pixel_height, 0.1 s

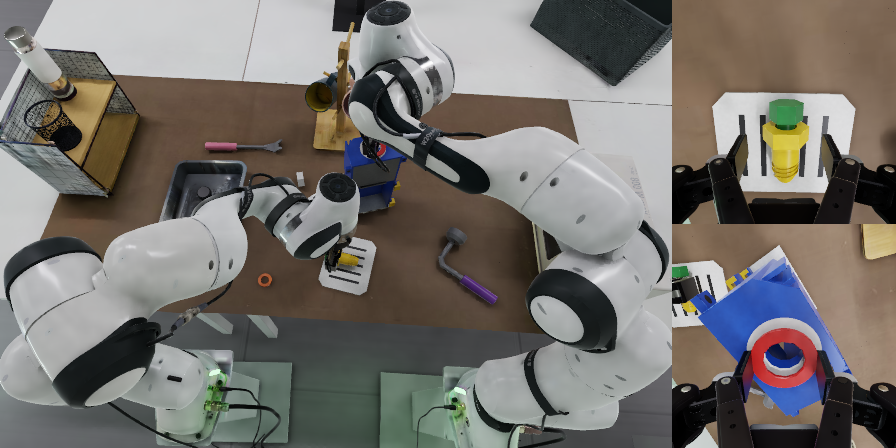R 100 761 547, 4 100 -1, 33 0 94, 53. L 11 981 363, -1 100 0, 23 1 97, 66. Camera 1045, 1 91 41, 100 -1 0

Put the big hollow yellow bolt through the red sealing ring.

R374146280501500501460 L336252065500500500501
